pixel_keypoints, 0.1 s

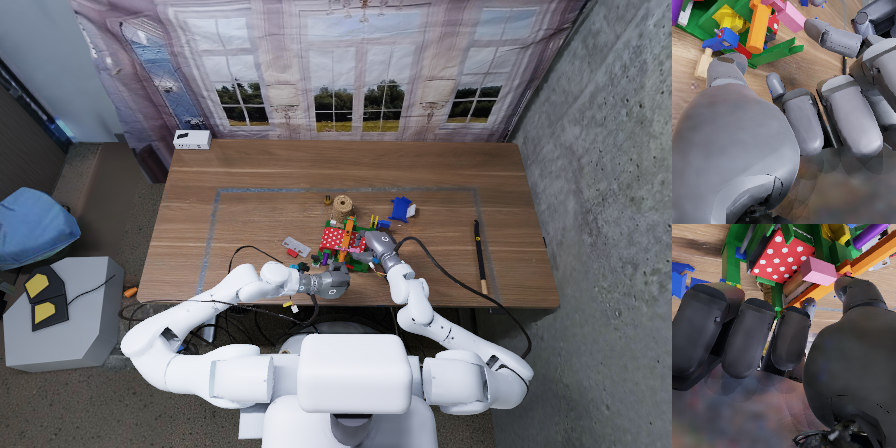R 65 80 1287, -42 30 86, -31 84 -44, 23, tips -64 -144 232, -60 -173 232, -26 -135 139, -12 -143 129, 5 -151 122. L 6 153 1271, 18 -50 85, 98 17 -10, 24, tips -68 151 218, -67 183 218, -32 147 125, -13 153 117, 9 153 118. Camera 1335, 1 -48 -88

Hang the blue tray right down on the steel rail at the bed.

R557507488538512490533535486t497504501i498494502r500500500 L491610475503575482486575482t500501500i500500500m500500500
